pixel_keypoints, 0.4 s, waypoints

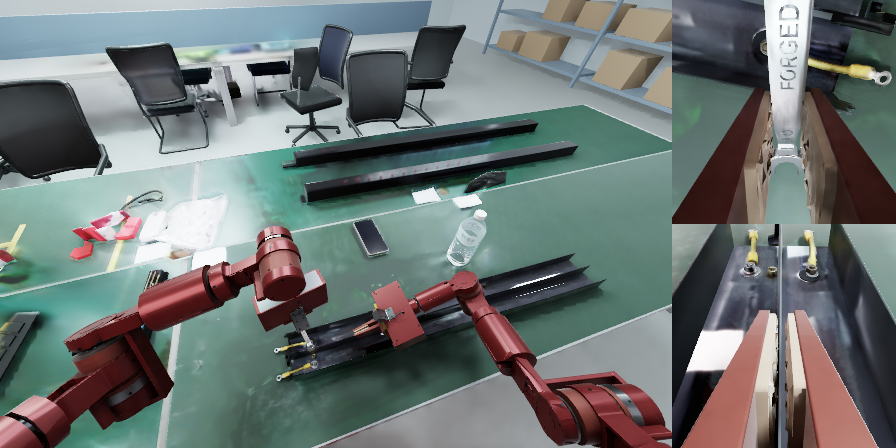R 59 269 679, -88 46 10, -28 -68 67, 2. L -86 230 639, 4 71 71, -89 35 -30, 9. Base. Camera 716, 1 -70 -71

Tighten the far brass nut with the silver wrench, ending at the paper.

R567630500524665504522657496 L458593496471644483476633487 B500500500
